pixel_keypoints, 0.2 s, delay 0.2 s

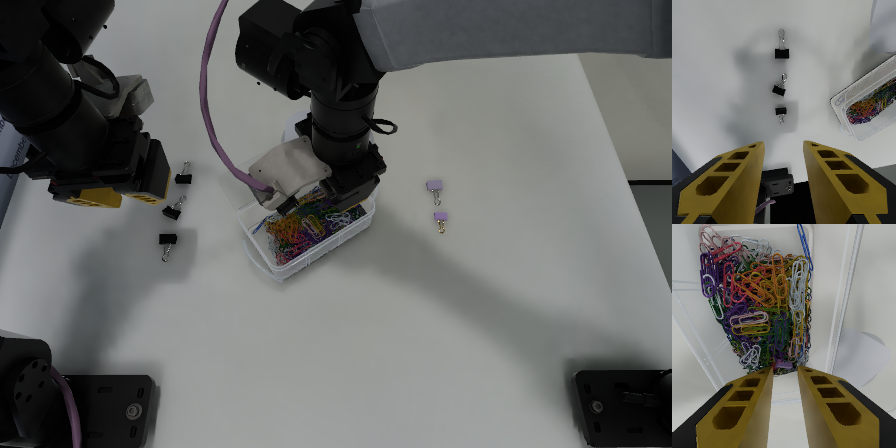R 0 -44 560, -4 42 91, -53 -78 34, 23. L -210 -29 487, 13 47 87, 99 -6 -12, 38. Camera 513, 0 -48 -88

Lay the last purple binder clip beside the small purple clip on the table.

R506361515513473510492429514 L223341500327455499270461500
